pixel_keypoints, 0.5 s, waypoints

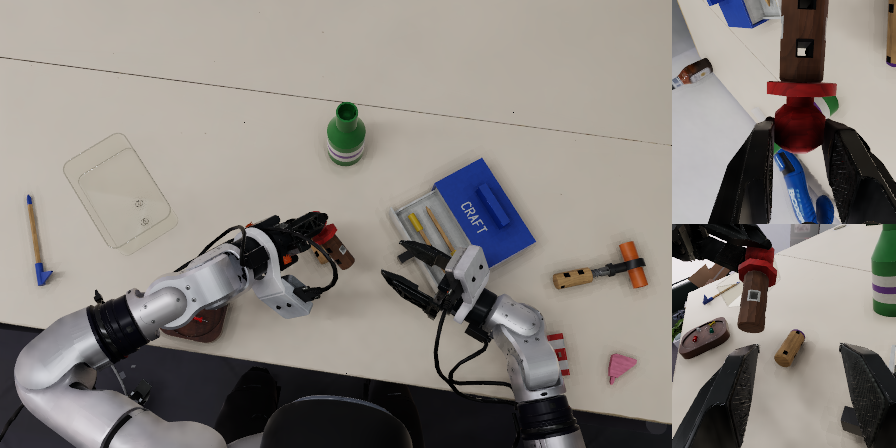R 82 48 900, -84 -49 23, 54 -70 47, 47. L -30 -3 874, 61 -36 70, -67 23 71, 25. Camera 970, 0 -25 -97

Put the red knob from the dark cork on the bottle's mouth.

R644624500550581501574528499 L432541513495484494505482514
